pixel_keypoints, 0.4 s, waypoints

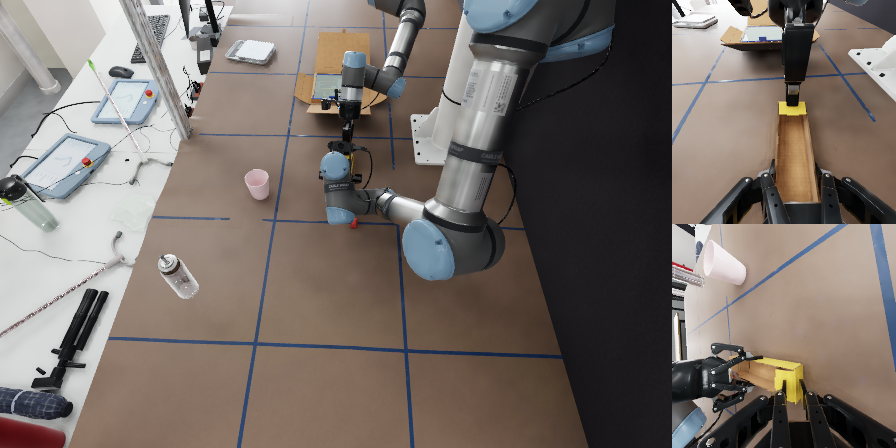R 37 -260 1373, -8 93 36, 13 -34 93, 22. L 22 -153 1333, 9 0 100, 99 11 -9, 55. Camera 1020, -1 -57 -82

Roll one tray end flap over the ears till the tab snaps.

R513342498510395494512391502 L504428500511435501502434499
